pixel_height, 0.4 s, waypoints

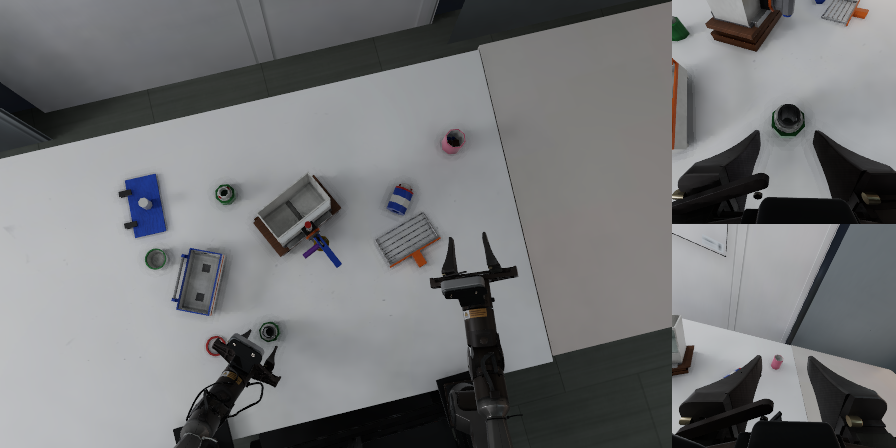R 253 1222 145, -7 15 99, 93 -34 12, 60. L -177 1461 -56, 36 73 58, 85 0 -52, 69. Camera 1499, 0 99 15, 100 0 0

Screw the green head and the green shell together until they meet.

R469243277500500500501 L269331022504500498499
